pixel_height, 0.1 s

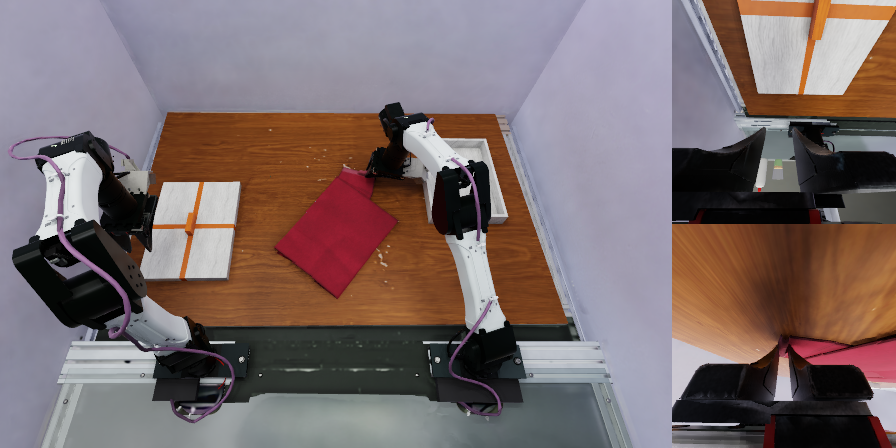R 116 828 640, -15 98 15, -17 13 -98, 13. L -420 697 339, 1 100 -2, 100 -1 2, 41. Camera 844, 1 87 49, 100 -2 0

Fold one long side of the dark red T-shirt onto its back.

R370174023502498500487 L139244147500500500499
